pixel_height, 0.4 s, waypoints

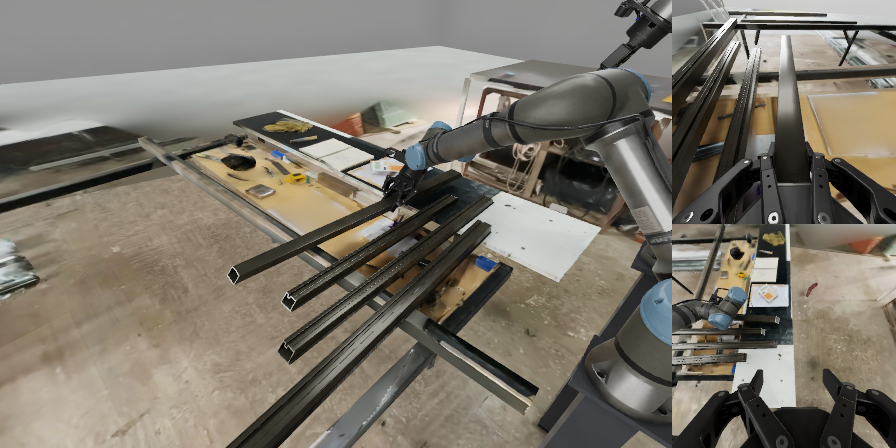R 730 211 1010, -34 88 34, 73 1 69, 88. L 173 603 968, -59 69 -41, -61 -4 79, 45. Camera 711, 0 57 82, 100 0 0

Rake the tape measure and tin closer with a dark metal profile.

L382193151524526512460
